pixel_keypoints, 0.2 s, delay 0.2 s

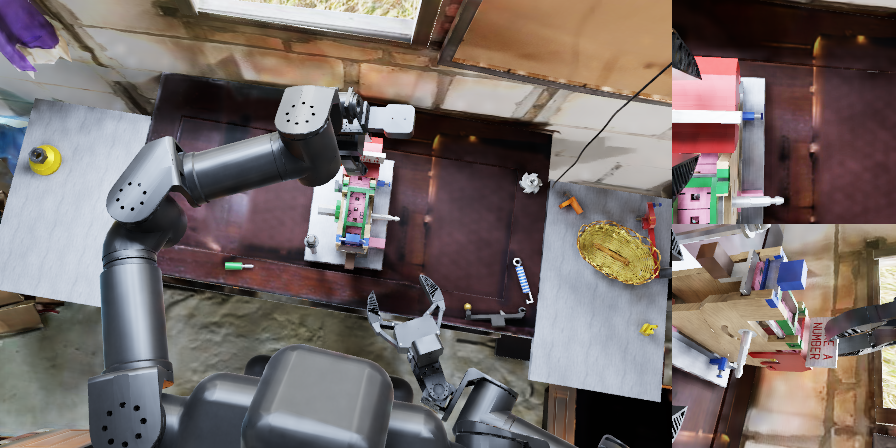R 113 107 1215, -31 -86 40, 95 -31 7, 94. L 51 -134 1187, 26 22 94, -13 97 -20, 54. Camera 1376, 0 -19 -98

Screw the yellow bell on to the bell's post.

R579666500531594500584568500 L477359482497419485497358484
